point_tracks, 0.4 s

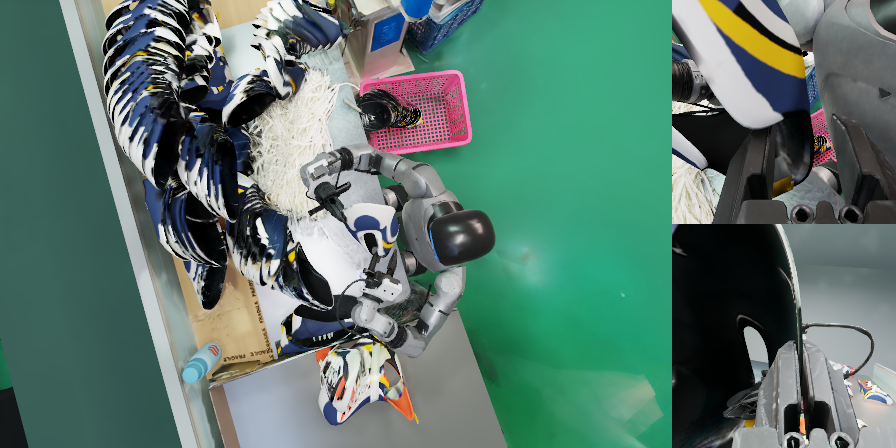R 17 -14 944, 46 67 -58, -87 47 -15, 3. L 132 69 1023, 35 -91 22, 91 39 17, 32. Camera 1322, 0 -4 -100
0: (320.7, 186.8, 1.014)
1: (347.5, 215.8, 0.945)
2: (339.1, 220.4, 0.942)
10: (372.4, 295.8, 0.997)
11: (397.0, 254.9, 1.027)
12: (379.0, 247.2, 1.018)

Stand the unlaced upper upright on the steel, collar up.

0: (320.7, 186.7, 1.014)
1: (347.0, 216.1, 0.945)
2: (339.6, 220.1, 0.942)
10: (373.4, 292.8, 0.999)
11: (397.2, 251.9, 1.030)
12: (380.6, 244.7, 1.022)
